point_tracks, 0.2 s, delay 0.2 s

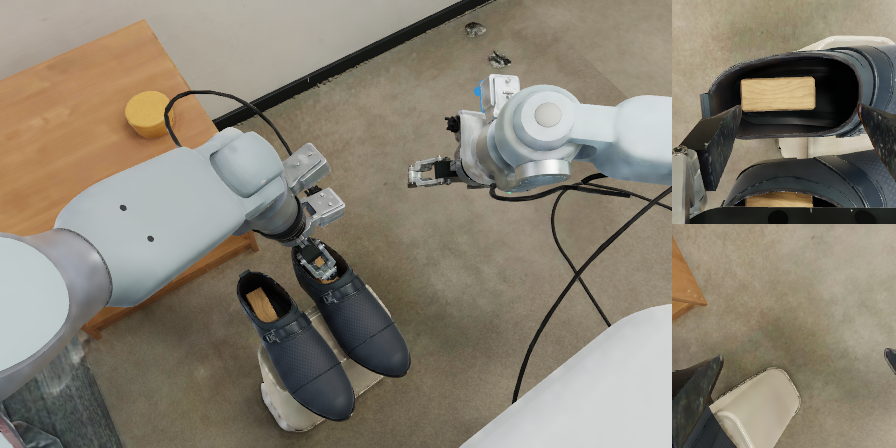R 165 -61 904, -20 15 97, 98 0 20, 101. L -26 57 893, 28 39 88, 58 66 -47, 75. Camera 1202, 0 -45 -89
0: (470.2, 167.6, 0.788)
1: (402.3, 185.8, 0.892)
2: (473.2, 186.8, 0.916)
10: (293.7, 231.8, 0.788)
11: (337.1, 281.3, 0.870)
12: (303.2, 239.7, 0.916)

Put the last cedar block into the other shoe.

0: (470.3, 167.6, 0.788)
1: (402.2, 185.8, 0.892)
2: (473.2, 186.8, 0.916)
10: (273.8, 202.9, 0.693)
11: (330.1, 267.3, 0.770)
12: (282.4, 209.5, 0.827)
